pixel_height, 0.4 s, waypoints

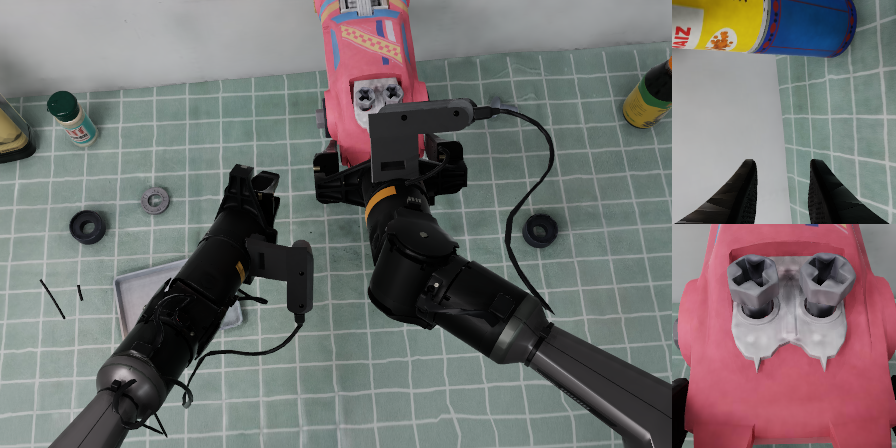R 48 704 319, -6 65 75, 100 -1 9, 92. L -78 787 302, 28 55 79, -5 83 -56, 23. Camera 953, 0 95 32, 100 0 0

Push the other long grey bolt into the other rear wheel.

R379146251501504500489 L245210136462454474499
